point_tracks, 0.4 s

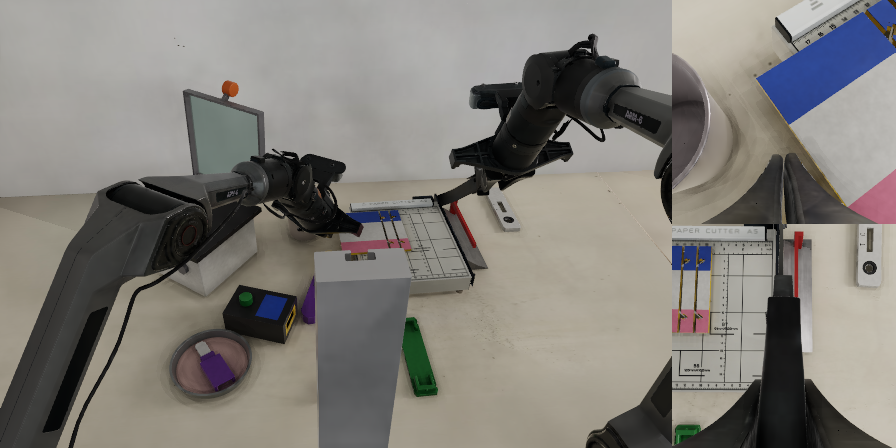R 233 -64 768, -5 43 90, 99 -6 8, 18. L -14 10 940, 27 35 90, 88 29 -38, 0. Camera 603, 0 -79 -62
0: (524.4, 132.5, 0.660)
1: (481.9, 181.4, 0.766)
2: (506.7, 180.0, 0.769)
10: (307.2, 203.9, 0.833)
11: (333.3, 231.2, 0.937)
12: (323.6, 227.9, 0.944)

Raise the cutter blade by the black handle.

0: (525.1, 124.1, 0.655)
1: (487.0, 170.0, 0.765)
2: (500.3, 169.3, 0.766)
10: (307.3, 204.0, 0.833)
11: (333.3, 231.1, 0.937)
12: (323.6, 227.9, 0.944)
